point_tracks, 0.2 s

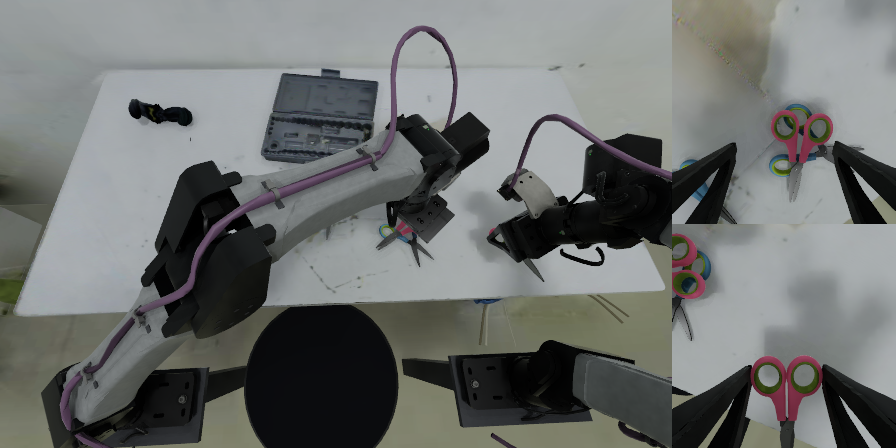R 316 14 532, -18 11 98, 88 -43 21, 62. L 138 -26 560, 17 21 96, 69 67 -27, 89. Camera 548, 2 -40 -92
0: (571.3, 224.5, 0.415)
1: (490.6, 241.1, 0.523)
2: (524.2, 222.0, 0.540)
10: (412.4, 190.8, 0.445)
11: (429.0, 229.9, 0.546)
12: (386.2, 192.7, 0.575)

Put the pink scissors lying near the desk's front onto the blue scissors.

0: (571.4, 224.6, 0.415)
1: (499.2, 236.2, 0.528)
2: (516.0, 226.6, 0.536)
10: (414.8, 192.1, 0.452)
11: (433.3, 230.9, 0.550)
12: (394.1, 191.3, 0.583)
